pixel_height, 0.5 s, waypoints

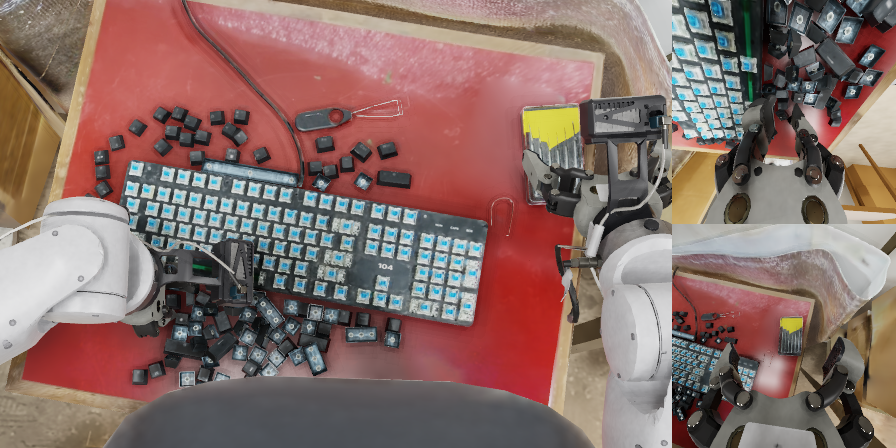R 254 812 258, -8 58 81, 100 2 8, 121. L -194 960 121, 11 99 0, 1 -1 -100, 20. Camera 987, 0 98 22, 100 0 0

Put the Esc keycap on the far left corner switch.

L168301017500501500499
